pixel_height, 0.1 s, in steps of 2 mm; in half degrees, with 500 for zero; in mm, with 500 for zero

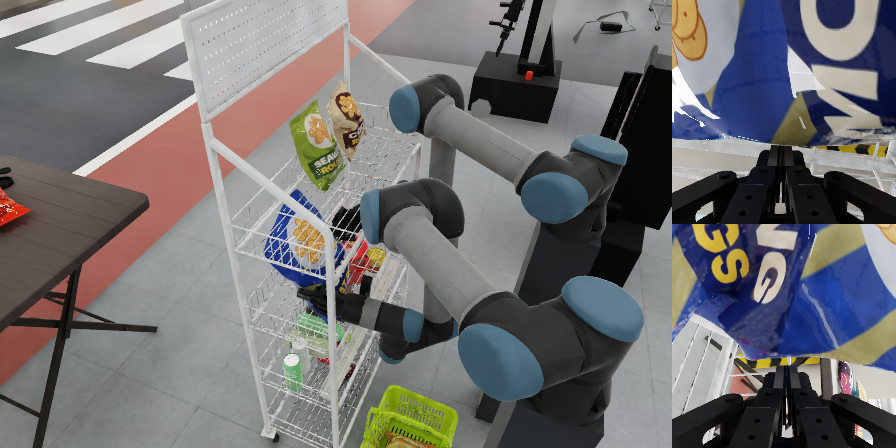R -23 923 1082, -84 20 -51, -26 -97 4, 1. L -82 909 833, -95 -8 30, -5 99 11, 1. Camera 1649, 0 63 78, 100 0 0

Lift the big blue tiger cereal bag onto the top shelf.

R329236363500500500499 L305293370500501500499
